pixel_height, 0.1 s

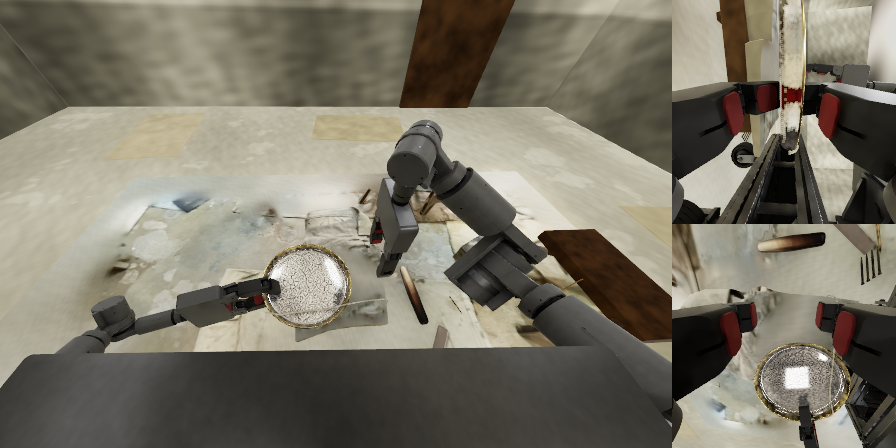R 162 626 419, 1 99 10, 8 10 -99, 106. L -169 697 330, 94 6 33, 9 -99 -8, 2. Base. Camera 1030, 1 74 67, 100 -2 0

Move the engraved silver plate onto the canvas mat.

R381255405500503500500 L282286344500500500498
